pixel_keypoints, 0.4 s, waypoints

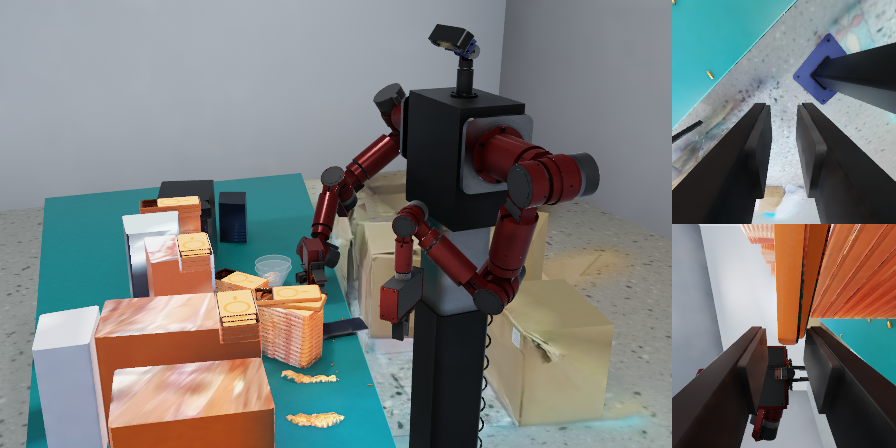R -38 158 1792, 20 34 -92, 0 94 35, 27. L 157 262 1712, -1 94 34, 50 -29 82, 17. Camera 935, 0 -94 -34

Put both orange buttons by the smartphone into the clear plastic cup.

R476557516483575518483595517 L566594500566657498562664502
